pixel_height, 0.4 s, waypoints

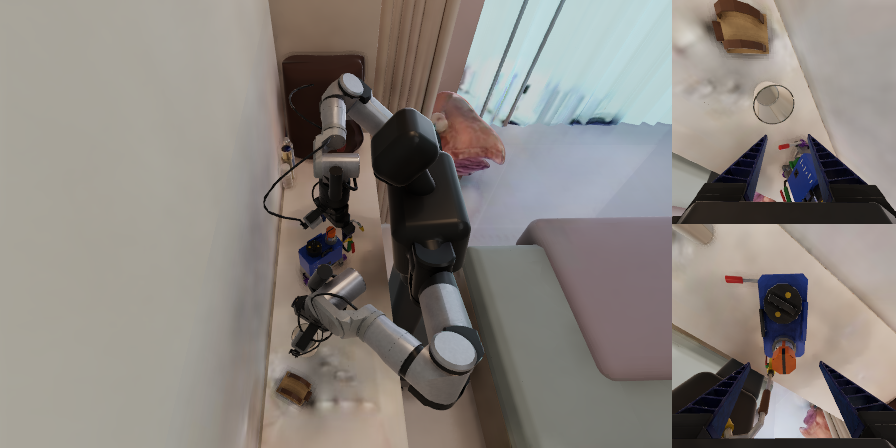R -8 929 686, -7 100 -6, -62 0 79, 103. L -80 961 392, -31 94 15, -84 -34 42, 62. Camera 1118, 0 79 61, 100 0 0

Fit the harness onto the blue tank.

R333230189500500500501 L306354115540416496513
